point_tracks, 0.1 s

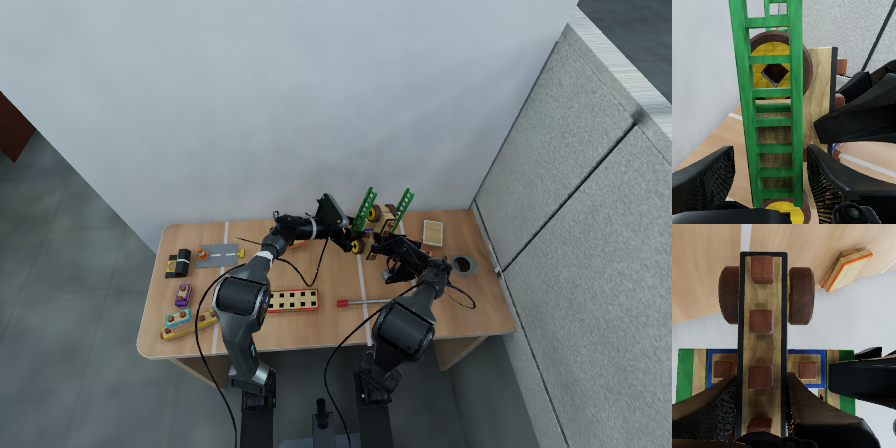R 131 38 1012, -50 -36 79, -85 4 -52, 31. L 58 11 1011, 83 -1 56, 42 67 -61, 52. Camera 1026, 0 -56 -83
0: (409.2, 255.2, 0.917)
1: (388.5, 236.6, 1.025)
2: (374.5, 237.6, 0.998)
10: (320.5, 228.8, 0.945)
11: (362.0, 236.5, 0.989)
12: (350.5, 219.6, 1.034)

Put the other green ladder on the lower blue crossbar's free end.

0: (408.7, 255.7, 0.917)
1: (384.0, 237.3, 1.017)
2: (378.5, 237.7, 1.007)
10: (320.4, 228.6, 0.943)
11: (362.5, 236.6, 0.985)
12: (351.0, 219.4, 1.031)
